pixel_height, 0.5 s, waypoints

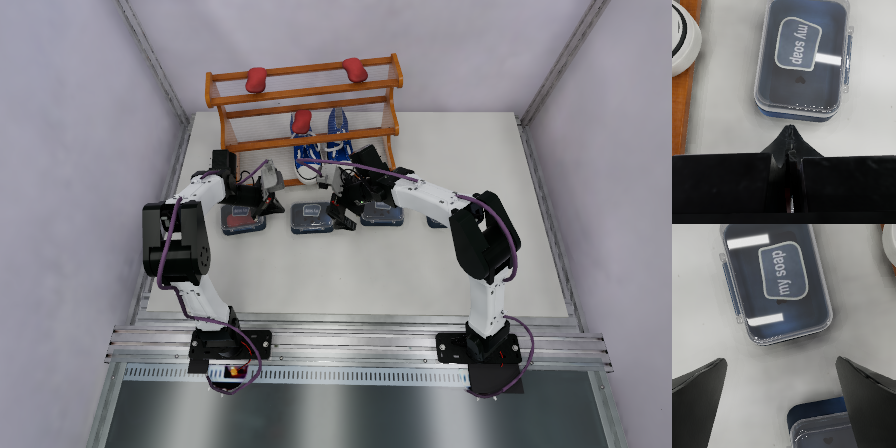R -4 886 510, -70 70 14, 19 0 98, 93. L -162 890 519, 83 54 17, 21 -2 -98, 0. Camera 960, -1 88 47, 100 1 0

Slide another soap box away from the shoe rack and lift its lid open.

R336216039498498499501 L283215043499497501500
